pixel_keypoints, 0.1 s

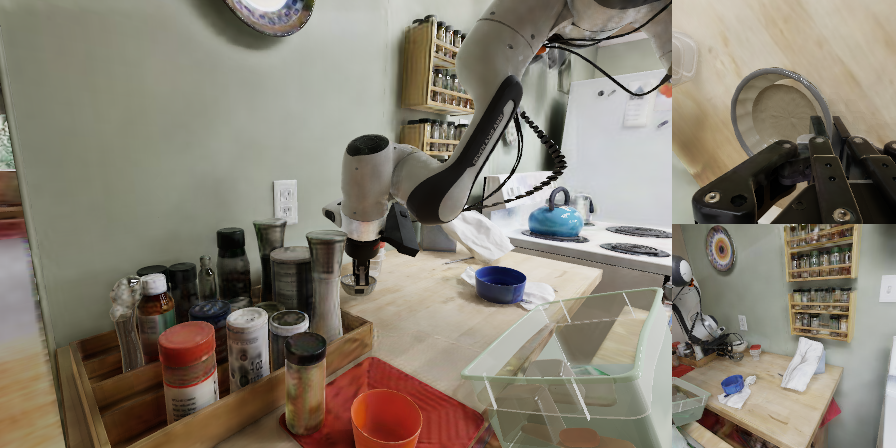R 54 143 740, 1 80 60, -2 60 -80, 10. Camera 310, 1 -98 -19

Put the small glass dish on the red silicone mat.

R528518486524575482525585492
